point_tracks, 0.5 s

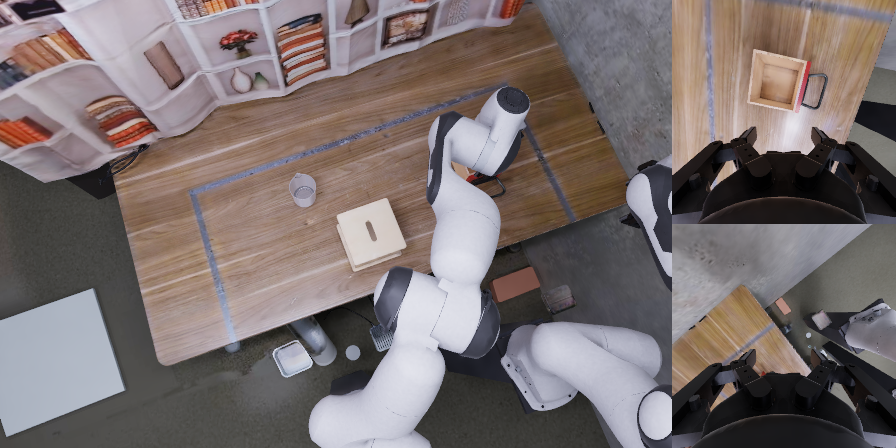R 679 -50 1134, 0 26 97, -31 92 -24, 85. L 356 -173 1307, -1 24 97, 48 85 -21, 85. Camera 1396, 0 -25 -97
0: (661.2, 185.3, 1.018)
1: (631.4, 182.2, 1.147)
2: (624.1, 223.2, 1.122)
10: (482.3, 141.4, 1.190)
11: (479.4, 175.8, 1.296)
12: (458.3, 143.7, 1.318)

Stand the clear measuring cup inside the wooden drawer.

0: (661.3, 185.4, 1.018)
1: (631.5, 182.2, 1.147)
2: (624.3, 223.3, 1.122)
10: (447.9, 149.1, 1.190)
11: (453.8, 178.8, 1.297)
12: (425.6, 152.0, 1.316)
